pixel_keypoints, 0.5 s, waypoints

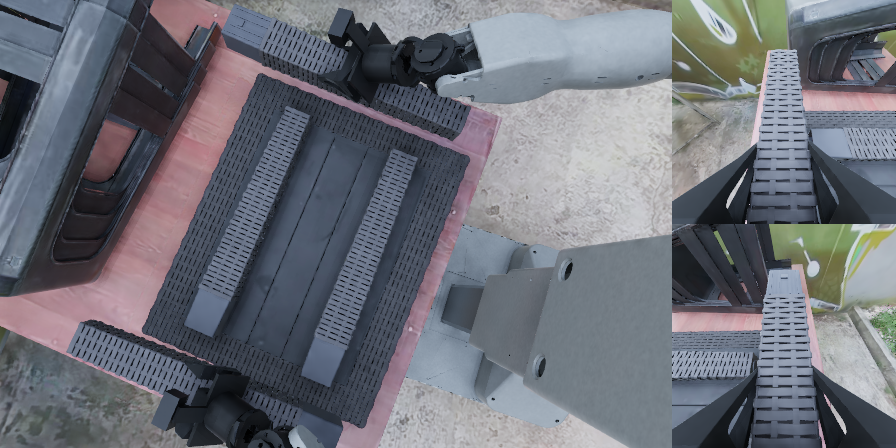R -9 -271 792, -75 -23 62, 38 -92 12, 58. L -232 243 720, -77 -24 60, 38 -92 11, 56. Camera 967, -1 -11 -99

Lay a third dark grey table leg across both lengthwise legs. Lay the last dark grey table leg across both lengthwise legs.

R540394469474402470489354469 L458672514412601514397655515
